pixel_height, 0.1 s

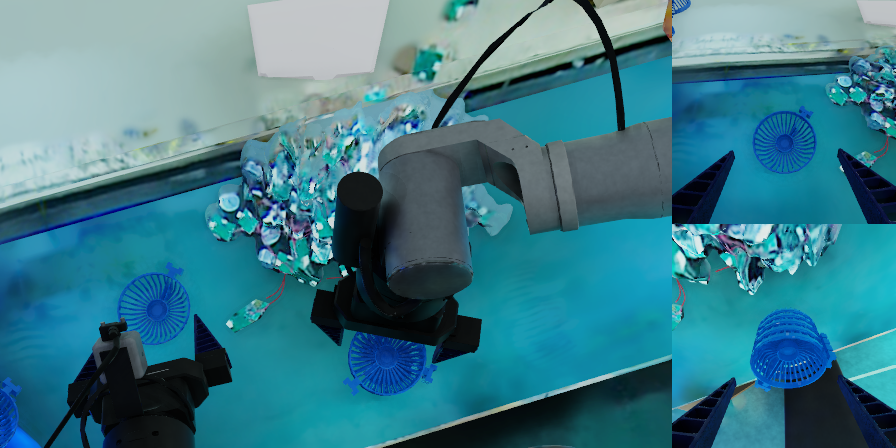R 56 911 56, -4 97 -25, 98 0 -18, 103. L -208 941 73, -18 61 77, 97 0 23, 103. Camera 1024, 0 98 20, 100 0 0

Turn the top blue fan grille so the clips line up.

R388353092500500500501 L150332083500500500501
